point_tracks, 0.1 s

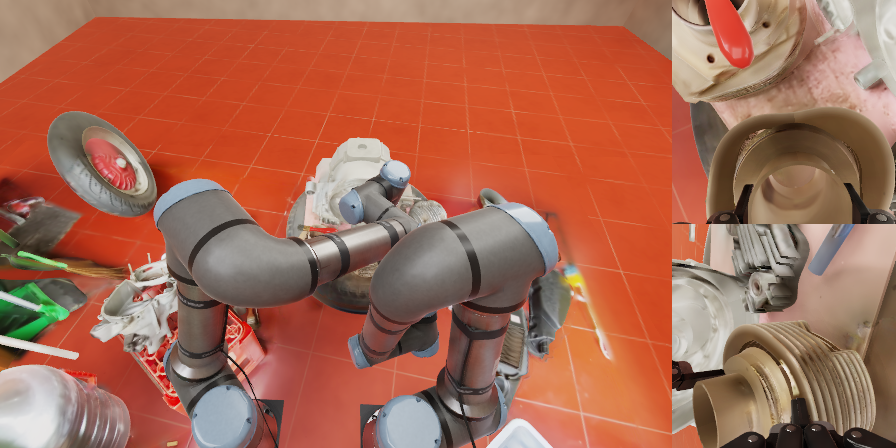R 135 111 1027, -20 -19 96, 16 96 22, 0. L 101 47 1052, -15 55 82, 59 -62 52, 62. Camera 1183, 0 -64 -77
0: (393.0, 271.9, 0.912)
1: (378.4, 256.3, 1.025)
2: (379.2, 262.3, 1.029)
10: (376.5, 217.3, 0.953)
11: (374.0, 230.5, 1.073)
12: (360.3, 246.8, 1.030)

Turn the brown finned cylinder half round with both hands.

0: (399.8, 270.6, 0.919)
1: (380.8, 255.4, 1.028)
2: (382.0, 261.2, 1.034)
10: (376.8, 215.3, 0.955)
11: (369.9, 233.1, 1.064)
12: (364.9, 242.5, 1.039)
